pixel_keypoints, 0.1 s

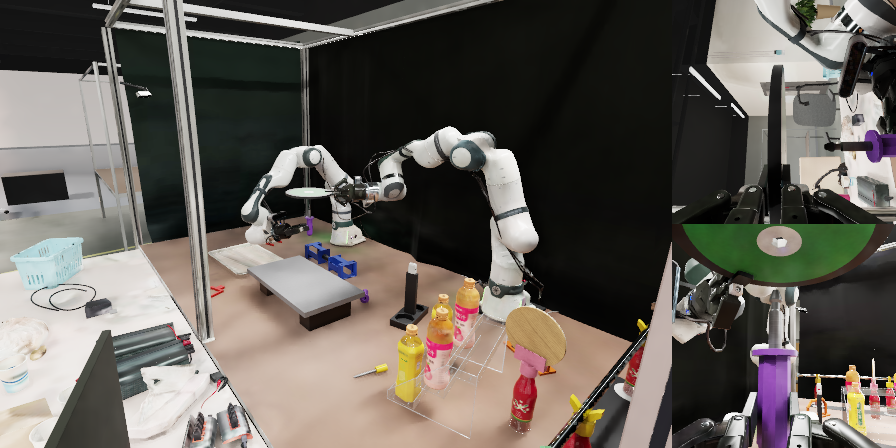R -127 17 1711, 87 -13 -48, -44 24 -87, 28. L -35 -139 1676, -98 4 -19, -2 96 28, 11. Camera 755, 0 -96 -28

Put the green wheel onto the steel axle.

R450513498473507491471508505 L518456502492461501492454503
